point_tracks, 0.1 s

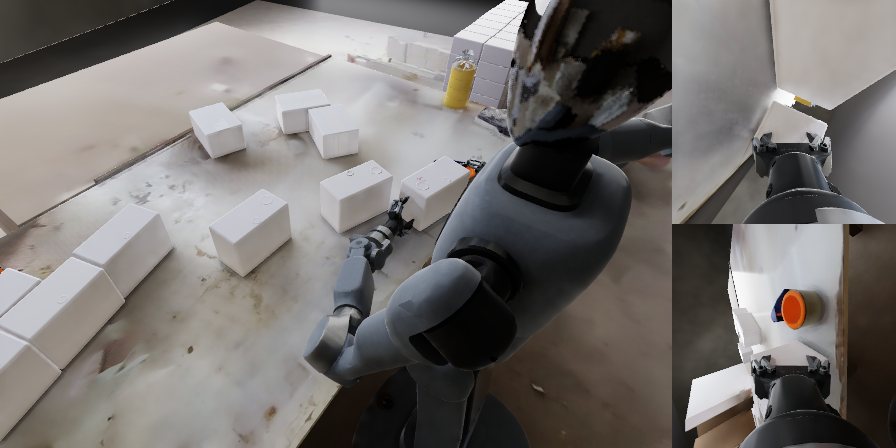R 421 -156 1360, -75 7 66, 35 89 30, 82. L 244 -51 1266, 57 -49 67, -26 -87 -42, 82. Camera 948, 1 -70 -72
0: (490.0, 174.6, 1.281)
1: (451.8, 166.2, 1.344)
2: (459.2, 193.0, 1.376)
10: (393.2, 226.6, 1.186)
11: (407.4, 194.5, 1.245)
12: (413.0, 222.2, 1.287)

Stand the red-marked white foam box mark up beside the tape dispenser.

0: (487.4, 175.7, 1.281)
1: (449.0, 168.1, 1.342)
2: (456.5, 194.5, 1.373)
10: (395.6, 225.8, 1.186)
11: (410.1, 193.8, 1.243)
12: (415.7, 221.1, 1.286)
